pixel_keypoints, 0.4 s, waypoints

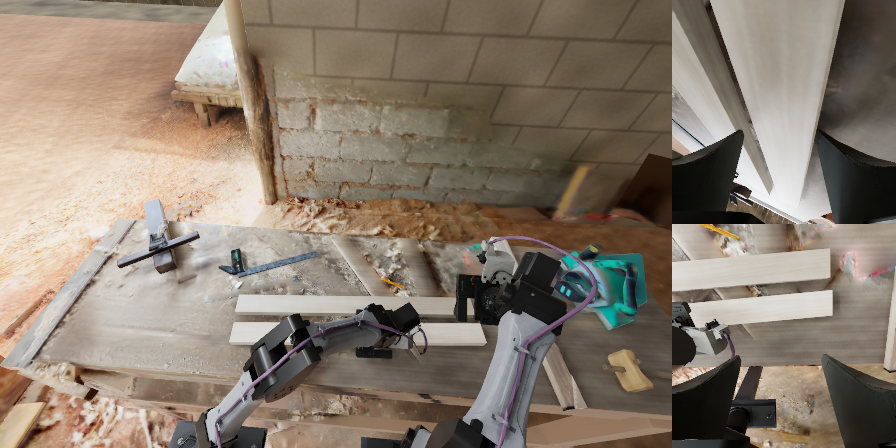R 331 208 689, 2 14 99, 100 7 -3, 86. L 70 325 873, -3 33 94, -5 94 -33, 76. Camera 894, 3 -67 -75

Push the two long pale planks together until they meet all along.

R665645500613627500662633500 L528641525523668522523615522
